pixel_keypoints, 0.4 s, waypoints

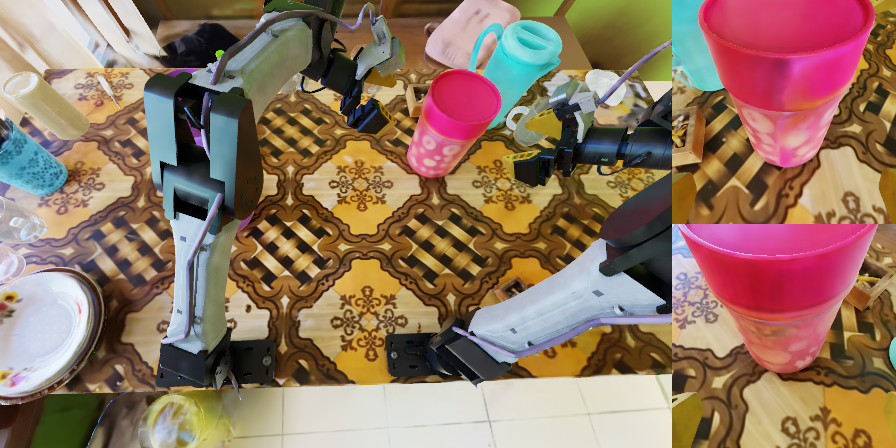R 336 -148 518, -66 -26 71, 61 -73 30, 94. L 102 -231 538, 87 25 42, -8 92 -39, 94. Camera 574, 2 -38 -93

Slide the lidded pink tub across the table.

R758373536662404517683342523 L510284538564359531564292527
